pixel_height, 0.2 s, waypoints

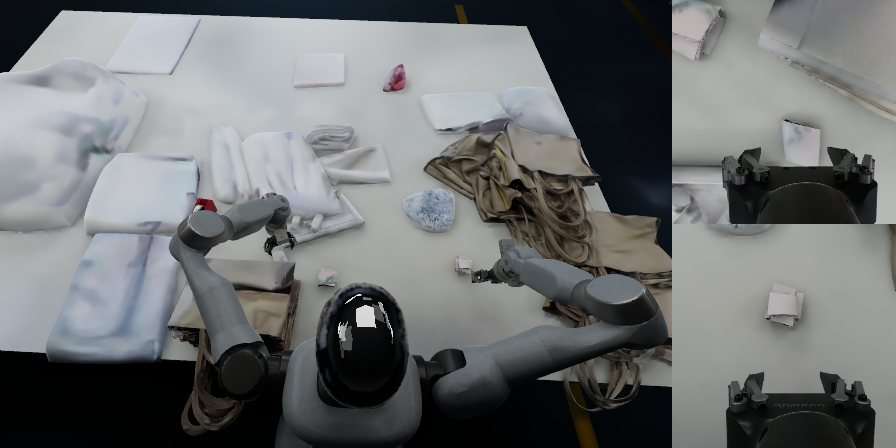R 543 1201 549, 2 97 25, 100 -1 -3, 68. L -196 1292 712, -2 100 0, -93 -1 -37, 81. Camera 1343, 1 84 55, 100 -2 0

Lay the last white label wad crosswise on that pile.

R482281142500499501501 L280252050500500500501
